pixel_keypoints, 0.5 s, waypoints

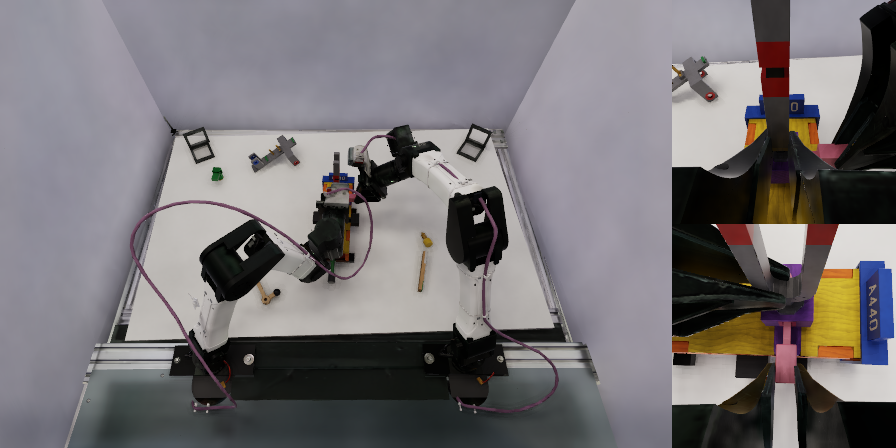R 59 -78 1037, -82 29 49, 2 -85 53, 15. L 1 -86 1004, 7 -90 43, 100 5 -4, 14. Camera 961, -1 -51 -86

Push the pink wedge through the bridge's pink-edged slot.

R555435499517462505517453497 L497513500504453500497452500
